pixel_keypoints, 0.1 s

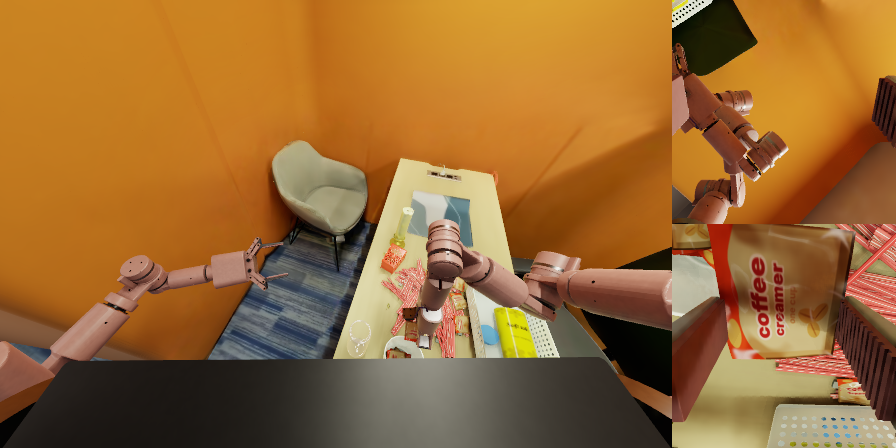R 237 304 606, 14 70 70, 21 -71 67, 51. L -142 98 609, 97 -17 15, -19 -97 14, 81. Base. Camera 795, 0 -69 -73

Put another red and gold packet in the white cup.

R583659460577702469577664462 L407564500448523501453580499
